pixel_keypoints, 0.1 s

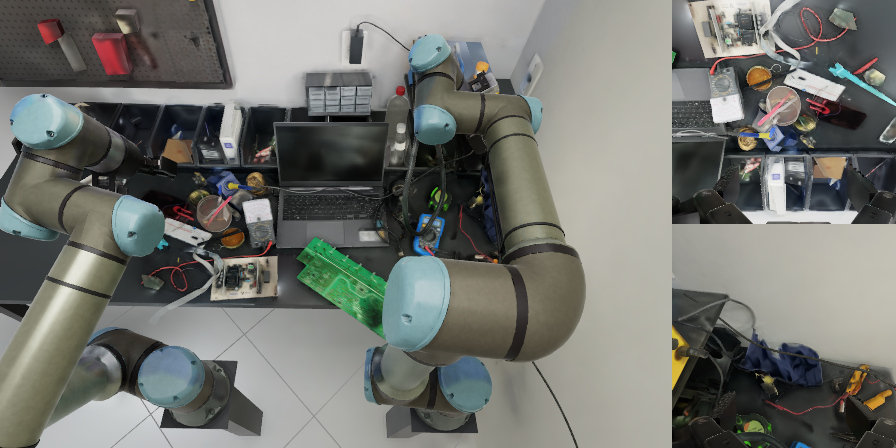R 349 -212 937, 58 35 74, 15 84 -52, 88. L -399 -108 817, -2 9 100, -100 -3 -1, 87. Camera 1046, 1 -55 -84

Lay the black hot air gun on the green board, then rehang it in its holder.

R596319541609337535634366520
